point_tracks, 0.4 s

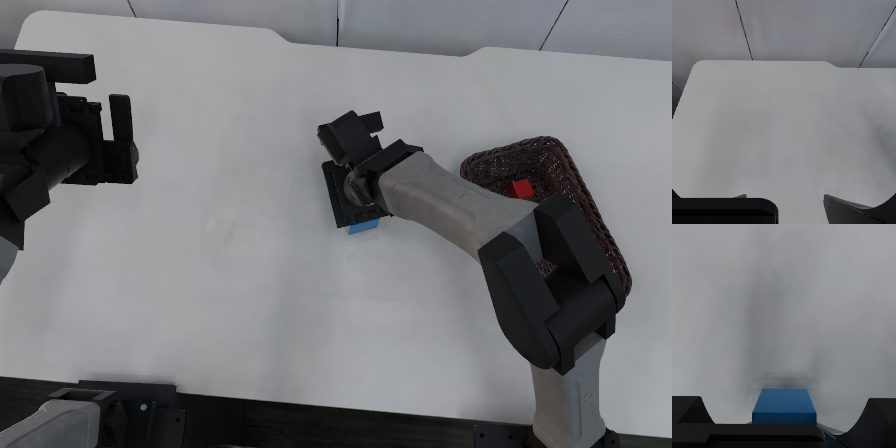R 40 -11 889, -12 1 99, 96 -25 11, 46. L -296 -87 694, 2 -43 90, 100 6 1, 74. Camera 877, 2 -35 -94
0: (374.1, 215.5, 0.770)
1: (341.0, 222.3, 0.885)
2: (379.7, 212.2, 0.893)
10: (59.4, 191.0, 0.586)
11: (141.3, 158.3, 0.695)
12: (67.5, 153.7, 0.694)

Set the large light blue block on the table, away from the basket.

0: (373.6, 222.6, 0.785)
1: (352.9, 227.8, 0.902)
2: (369.4, 223.4, 0.906)
10: (59.4, 190.9, 0.586)
11: (141.2, 158.4, 0.695)
12: (67.4, 153.8, 0.694)
